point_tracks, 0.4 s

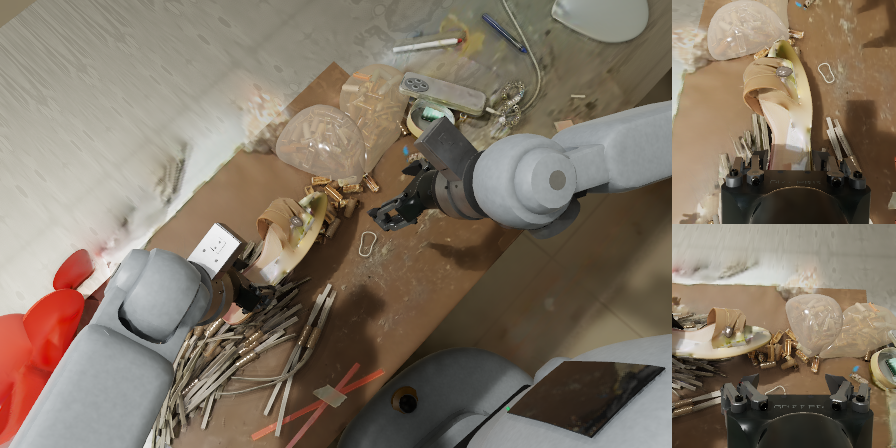R 73 -46 883, -38 -2 92, 63 -73 25, 80. L -116 80 924, 24 0 97, 77 61 -19, 54. Camera 1018, 0 -31 -95
0: (430.6, 189.7, 0.773)
1: (365.2, 217.6, 0.871)
2: (407.8, 167.5, 0.896)
10: (226.1, 284.5, 0.808)
11: (277.6, 292.3, 0.917)
12: (241.1, 261.7, 0.931)

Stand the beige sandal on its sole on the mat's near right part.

0: (423.1, 191.3, 0.771)
1: (359.4, 219.5, 0.870)
2: (402.0, 169.8, 0.895)
10: (264.3, 274.2, 0.812)
11: (303.1, 278.2, 0.924)
12: (288.1, 262.5, 0.931)
